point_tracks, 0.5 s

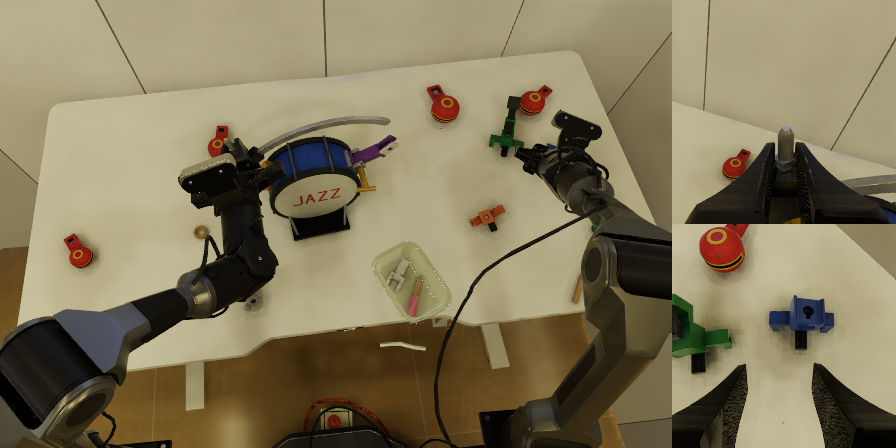R 409 -116 941, 28 -20 94, 89 41 -18, 48. L -158 -116 765, -19 -81 56, 93 -33 -16, 14. Camera 868, -1 -43 -90
0: (559.8, 169.0, 0.828)
1: (533.3, 156.1, 0.947)
2: (567.8, 170.0, 0.935)
10: (240.4, 210.9, 0.698)
11: (243.8, 145.5, 0.762)
12: (223.9, 153.3, 0.768)

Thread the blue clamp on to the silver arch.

0: (567.1, 171.8, 0.833)
1: (543.1, 159.9, 0.952)
2: (576.7, 174.6, 0.938)
10: (240.4, 210.8, 0.699)
11: (239.6, 147.0, 0.764)
12: (228.0, 151.6, 0.767)
